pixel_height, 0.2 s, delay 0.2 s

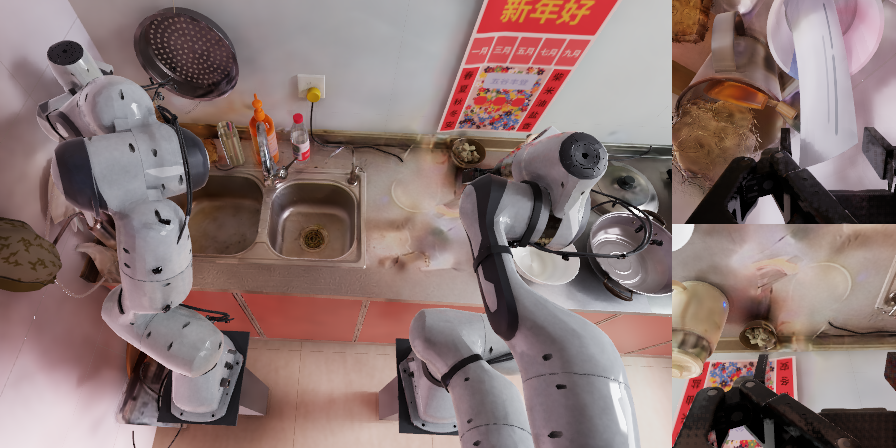R 363 707 510, 3 87 49, -100 1 4, 88. L -645 854 799, -27 92 27, -78 -4 -62, 58. Camera 1112, 2 87 49, 100 -2 0

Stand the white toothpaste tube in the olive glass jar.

L109125254500500501455
